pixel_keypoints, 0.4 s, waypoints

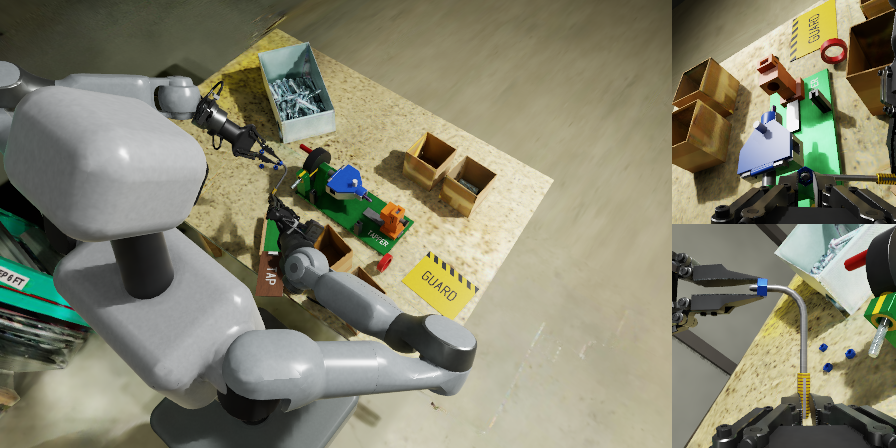R -174 -76 1231, -37 -59 72, 71 32 63, 10. L -156 -167 1194, 77 46 45, -56 82 12, 14. Camera 1143, 0 -52 -85

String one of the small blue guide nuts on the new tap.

R450497500434457502439461497 L404370501440412501444403503
